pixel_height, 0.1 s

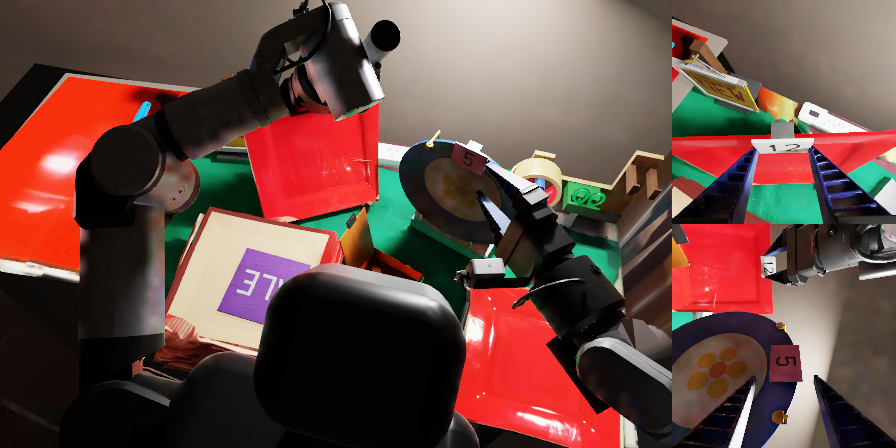R 211 563 453, -48 0 88, 0 -100 0, 60. L -42 602 657, -17 76 63, 96 -1 27, 52. Camera 843, 0 83 56, 100 0 0

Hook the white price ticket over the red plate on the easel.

R485183280500500500499 L311107236500500500465
